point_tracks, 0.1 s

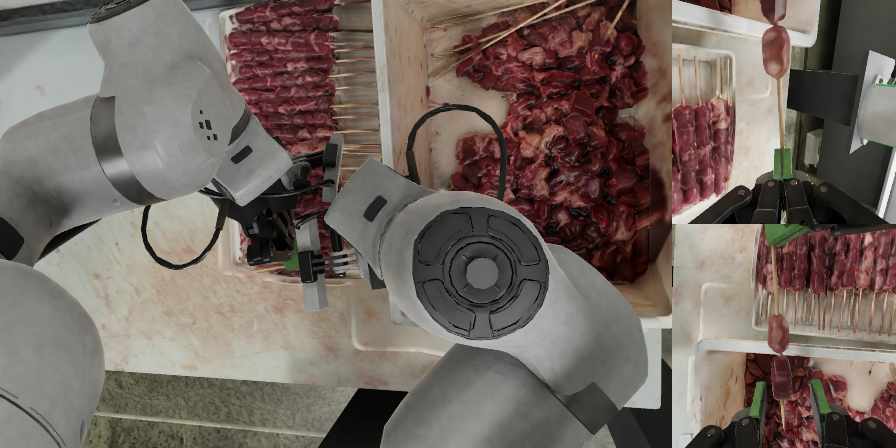R 79 21 635, 2 -1 100, -17 -99 -1, 42. L -52 42 695, 34 64 69, -6 74 -67, 3. Camera 859, -28 8 -96
0: (422.0, 248.1, 0.515)
1: (412.2, 269.8, 0.635)
2: (403.0, 215.2, 0.634)
10: (249.1, 191.4, 0.612)
11: (292.4, 265.9, 0.687)
12: (294.4, 251.3, 0.702)

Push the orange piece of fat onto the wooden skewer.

0: (462.5, 216.1, 0.496)
1: (449.5, 248.5, 0.615)
2: (431.7, 193.8, 0.617)
10: (249.1, 191.5, 0.612)
11: (292.5, 265.2, 0.688)
12: (294.3, 252.1, 0.702)
